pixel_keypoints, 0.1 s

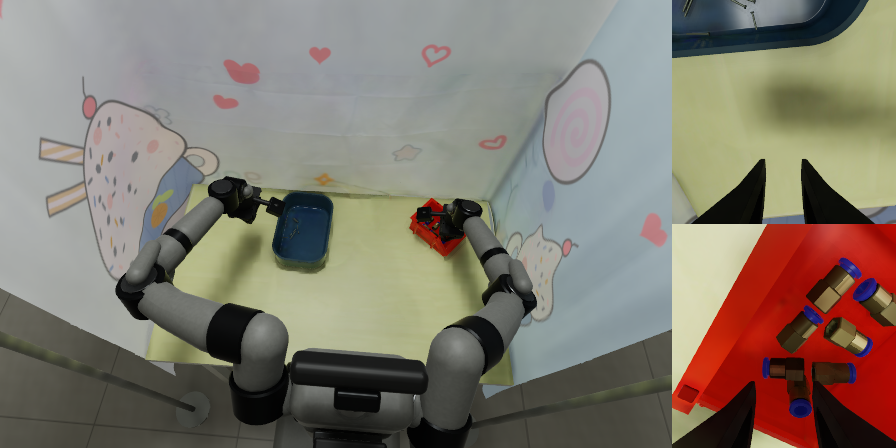R 345 31 1298, -2 50 86, 18 -85 50, 36. L -246 -18 1186, -2 49 87, -21 85 -48, 22. Camera 1182, 2 -49 -87

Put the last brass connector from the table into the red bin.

R621481490610521492611502489 L407457500412498502417484498
